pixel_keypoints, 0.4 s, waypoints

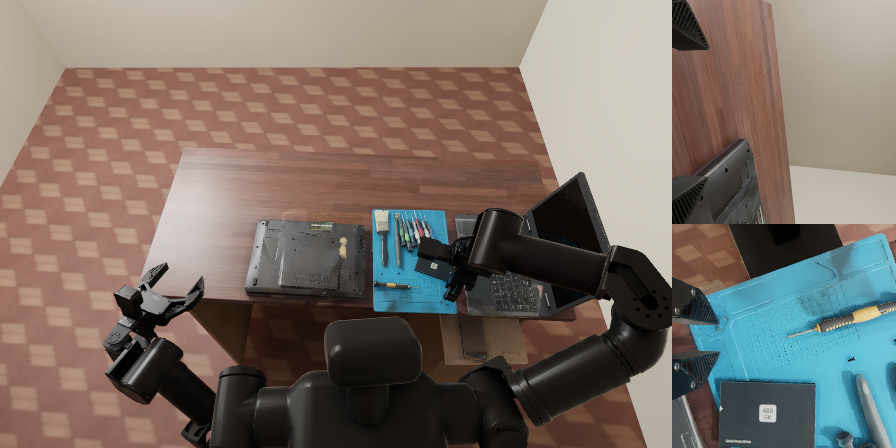R 310 185 1122, -2 51 86, 36 -80 48, 24. L -387 116 1079, 36 -64 68, 93 31 -19, 103. Camera 1098, -1 -52 -85

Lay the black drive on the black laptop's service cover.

R624543532605589521613550538
